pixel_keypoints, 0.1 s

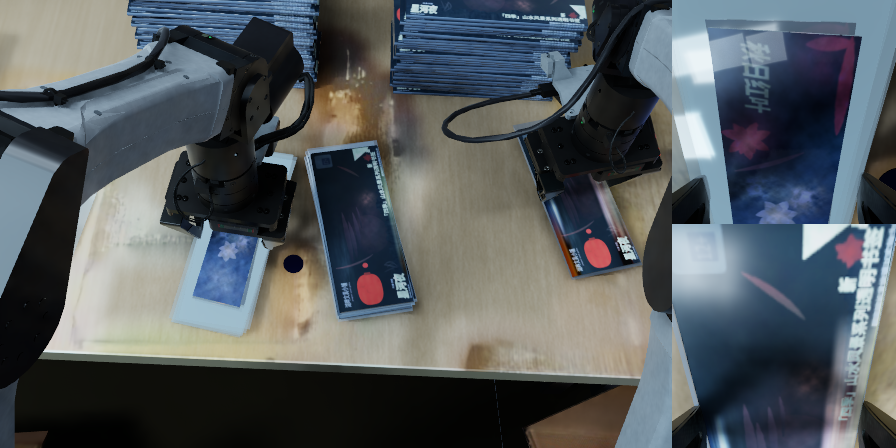R 261 -45 814, 2 45 89, 98 -20 7, 74. L -104 8 765, -4 48 88, 99 15 -3, 71. Camera 714, 5 -46 -89

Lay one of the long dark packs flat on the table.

R773347501701452501778429500 L388415498442520499355499498
